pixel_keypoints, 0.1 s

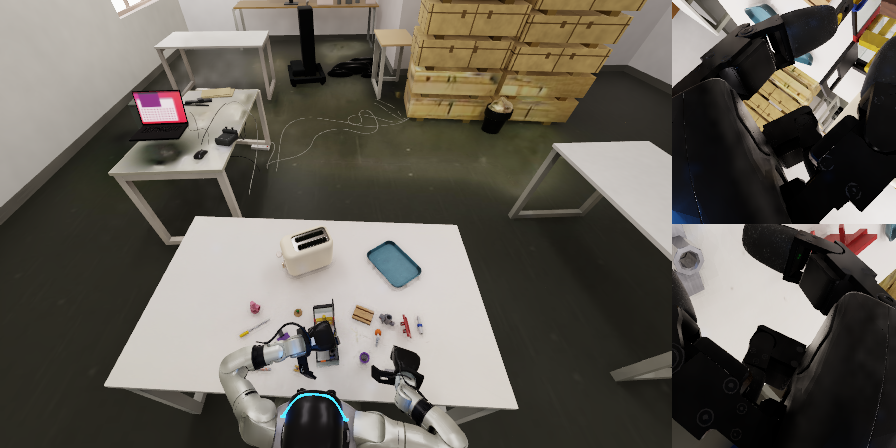R 200 497 941, -9 67 74, 10 -73 67, 43, tips 3 59 132, 1 112 128, -40 44 61. L -42 405 924, -3 44 90, -99 10 -8, 29, tips -3 -67 131, -3 -102 133, -41 -42 56. Camera 1088, 0 -67 -74

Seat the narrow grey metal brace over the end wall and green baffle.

R566699501560728505559702497t500500500i500500500 L487674500480678500496675500t500500500i500500500
